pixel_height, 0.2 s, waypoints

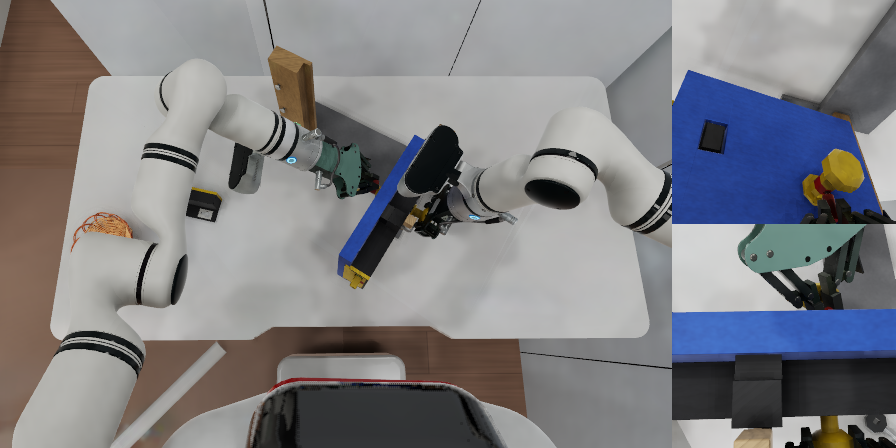R 160 686 194, -18 98 12, 51 -1 86, 34. L 64 663 248, 72 69 -7, 9 1 100, 9. Camera 872, 1 97 25, 100 -1 0

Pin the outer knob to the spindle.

R427216186500500500466 L370183204500499500491
